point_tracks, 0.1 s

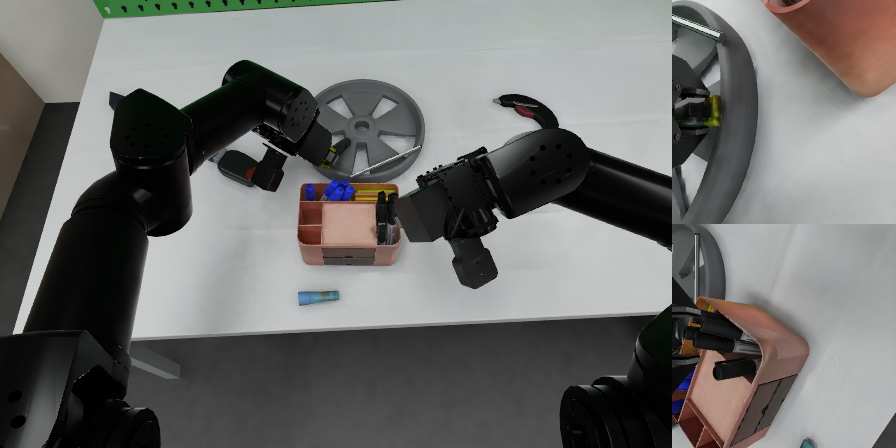R 125 -17 769, -22 5 97, -87 44 -22, 28. L -17 -146 972, 46 19 87, -74 -46 49, 20. Camera 857, -4 -46 -89
0: (440.3, 208.1, 0.652)
1: (420.5, 207.8, 0.774)
2: (397.1, 220.1, 0.763)
10: (298.6, 136.5, 0.868)
11: (321.5, 152.9, 0.982)
12: (334.9, 160.2, 0.962)

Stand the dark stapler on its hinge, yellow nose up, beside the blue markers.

0: (440.4, 208.1, 0.652)
1: (420.9, 207.6, 0.774)
2: (396.8, 220.3, 0.763)
10: (295.8, 125.1, 0.837)
11: (323.7, 145.4, 0.945)
12: (330.7, 148.8, 0.935)
